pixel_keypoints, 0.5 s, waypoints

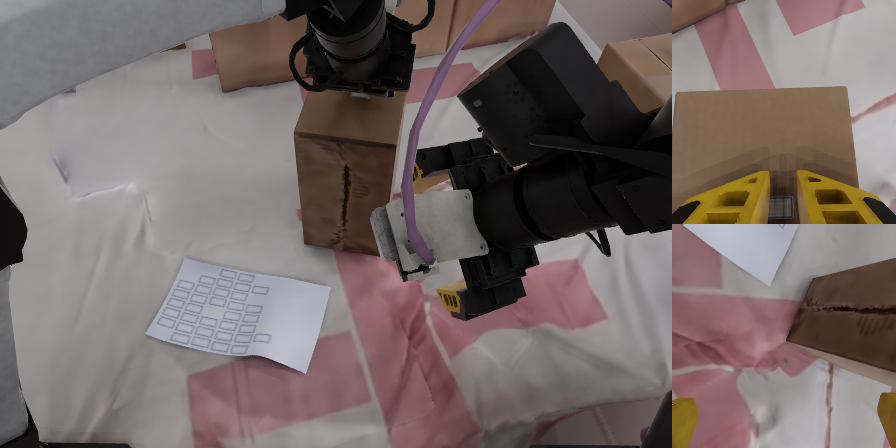R 93 13 469, -42 22 88, -27 -96 11, 94. L 34 -158 534, 16 0 99, 98 15 -16, 14. Camera 554, 0 -60 -80

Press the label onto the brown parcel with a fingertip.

R694472500616610499579433500 L517222501541288502517283500
